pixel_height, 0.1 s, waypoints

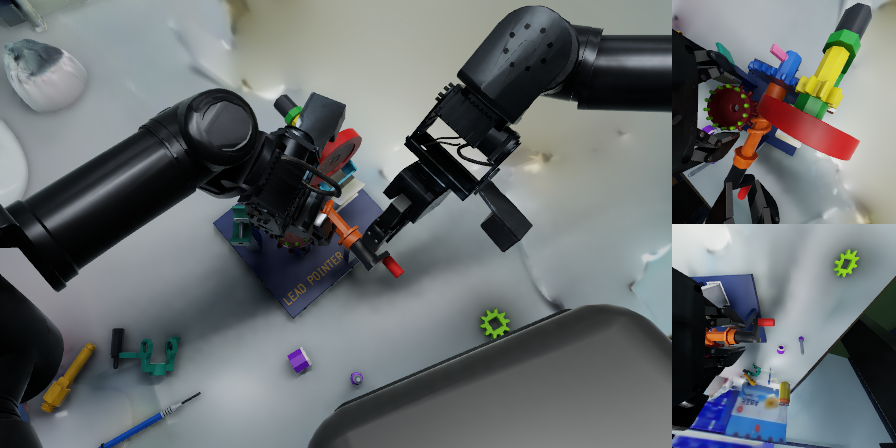R 60 733 173, -48 77 -42, -57 -64 -51, 32. L -58 754 191, 1 100 -1, 91 -1 -41, 74. Camera 907, 0 97 25, 100 0 0

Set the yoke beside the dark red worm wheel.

R380234174500500500501 L294222169500500501501
